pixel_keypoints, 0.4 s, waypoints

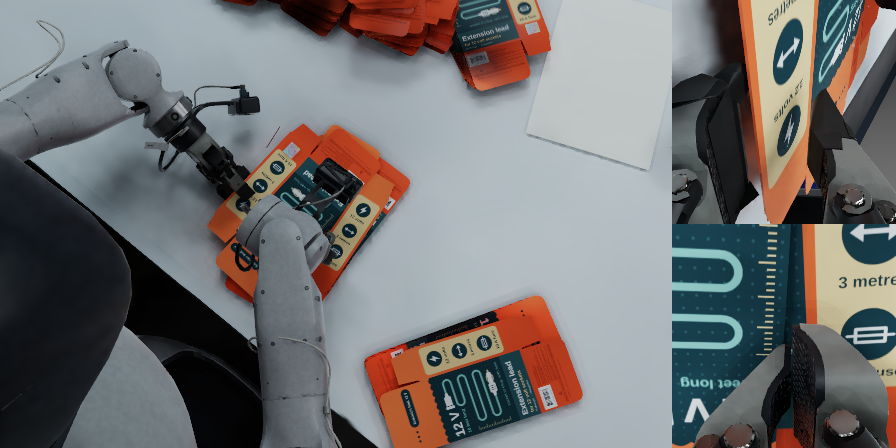R -31 29 1214, 15 3 99, 80 58 -14, 0. L -149 -53 1226, 64 68 35, 38 11 -92, 20. Camera 1210, 0 -24 -97

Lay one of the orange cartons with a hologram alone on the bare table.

R471527491481522492490533492 L354368499409448505405447490
